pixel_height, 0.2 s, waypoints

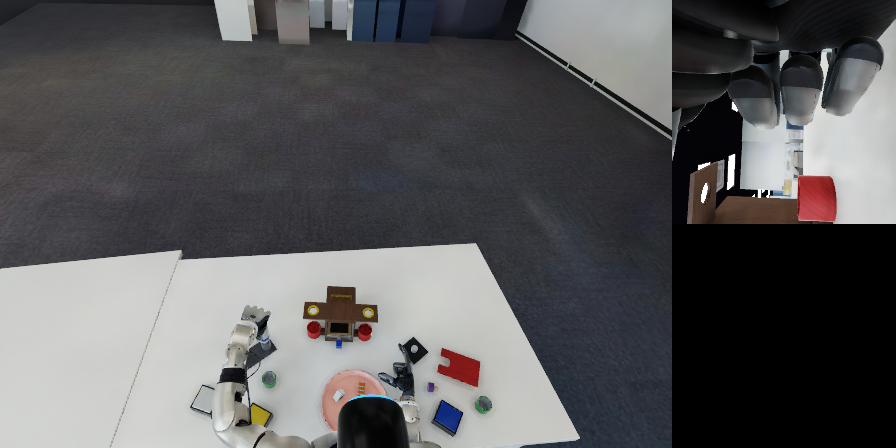R 182 1048 428, -81 -12 57, -57 -8 -82, 86, tips -26 -39 122, -25 -155 116, -1 -82 78, 13 -84 73, 29 -89 66. L -197 1002 500, 21 98 -3, 12 0 99, 50, tips 17 58 136, 16 122 135, 20 80 82, 32 83 74, 44 86 63. Camera 1125, 2 73 68, 100 -3 0

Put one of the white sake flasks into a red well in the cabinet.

L262330119500501501457t503510498i502492499
